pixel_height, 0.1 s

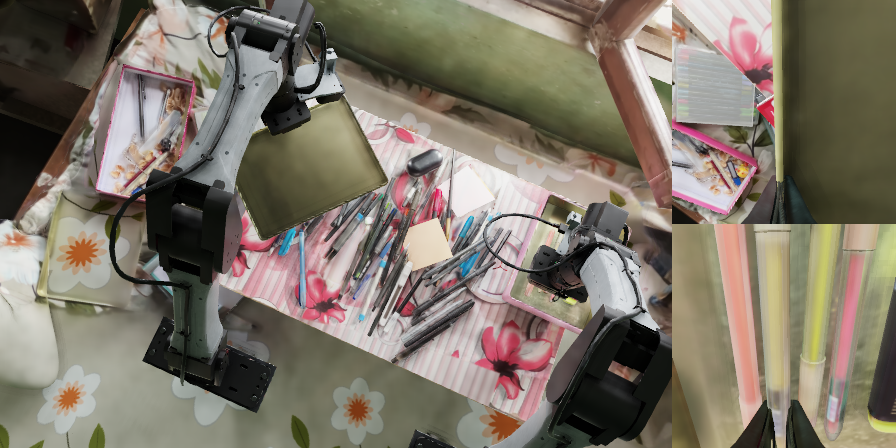R 382 1098 118, -1 100 -2, 91 0 -42, 9. L -88 916 358, -2 100 -2, 43 -2 -90, 2. Camera 1126, 0 98 20, 100 0 0

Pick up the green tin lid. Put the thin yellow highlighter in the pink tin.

R545280028500500500491 L281119215501500499498
